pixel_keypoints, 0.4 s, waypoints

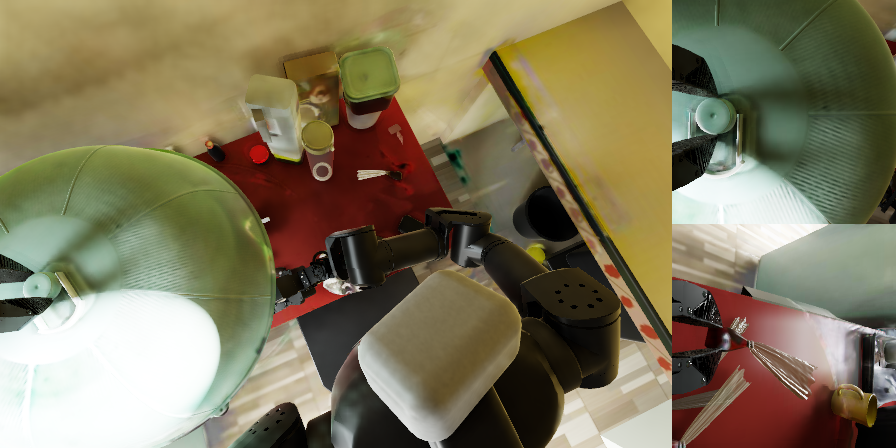R -193 213 866, -71 45 53, -44 -88 17, 20. L -382 83 403, 3 17 98, 66 74 -15, 37. Camera 958, 0 -19 -98

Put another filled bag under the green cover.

R459594515431622516429612512 L107604501205607507197590494
